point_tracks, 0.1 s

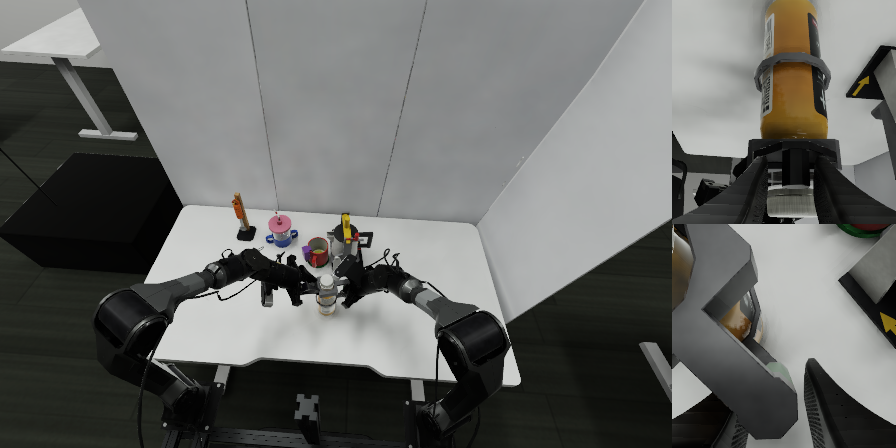R 33 196 908, -44 32 84, 56 -63 54, 26. L -65 172 843, 66 36 66, -20 -76 62, 25. Camera 938, 3 -63 -77
0: (368.2, 282.9, 0.808)
1: (342.6, 295.0, 0.896)
2: (351.0, 283.5, 0.921)
10: (278.9, 275.0, 0.764)
11: (311.6, 278.6, 0.857)
12: (314.0, 293.0, 0.829)

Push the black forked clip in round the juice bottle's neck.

0: (368.2, 282.8, 0.808)
1: (342.6, 295.0, 0.896)
2: (351.1, 283.4, 0.921)
10: (278.9, 275.0, 0.764)
11: (311.6, 278.5, 0.857)
12: (314.0, 293.2, 0.829)
